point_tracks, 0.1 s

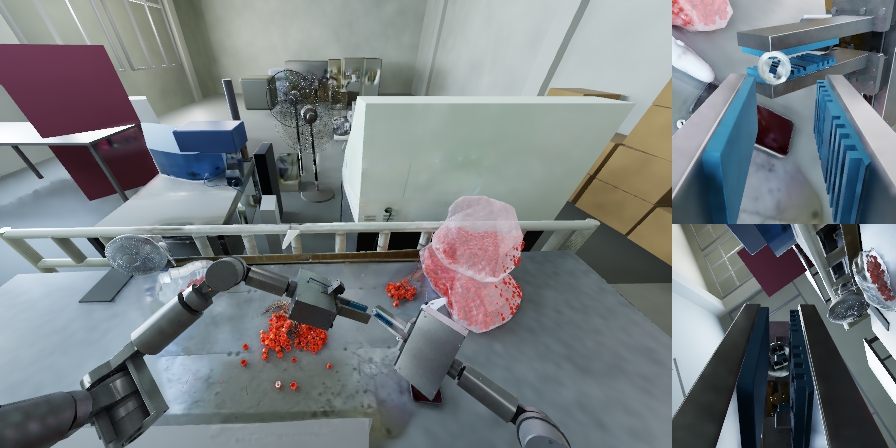R 102 210 534, -72 -37 58, -37 92 14, 8. L 60 205 524, 91 37 17, 9 21 -97, 21. Base. Camera 727, 0 -80 -61
0: (428.7, 349.4, 0.464)
1: (381.8, 308.6, 0.532)
2: (377.2, 318.8, 0.536)
10: (313.7, 296.6, 0.503)
11: (364.2, 318.8, 0.504)
12: (360.5, 308.1, 0.544)
base: (0.000, 0.000, 0.000)

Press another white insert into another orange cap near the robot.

0: (428.6, 349.4, 0.464)
1: (381.4, 309.4, 0.532)
2: (377.5, 318.0, 0.535)
10: (313.4, 293.0, 0.505)
11: (364.6, 313.6, 0.504)
12: (360.7, 303.9, 0.545)
